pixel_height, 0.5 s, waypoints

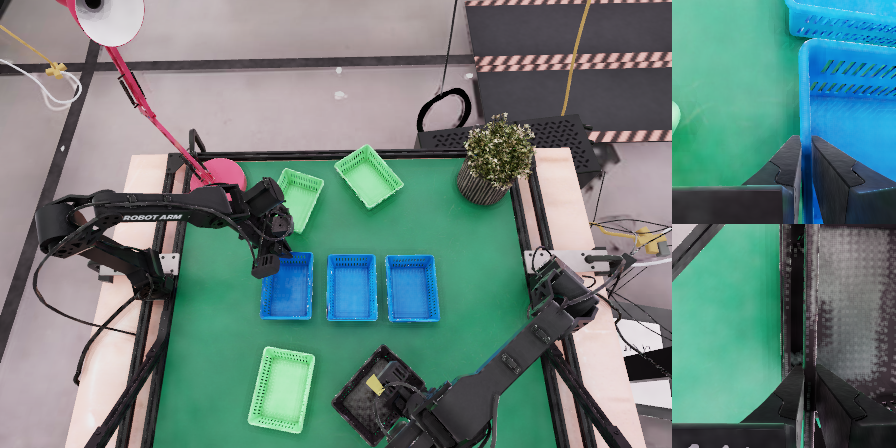R 106 883 3, -21 97 6, -71 -20 68, 5. L -141 933 327, 51 84 -19, -1 -22 -98, 5. Camera 1005, -3 92 40, 100 3 0

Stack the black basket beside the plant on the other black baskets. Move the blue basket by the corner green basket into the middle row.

R405406095500500499495 L289256054502501499495
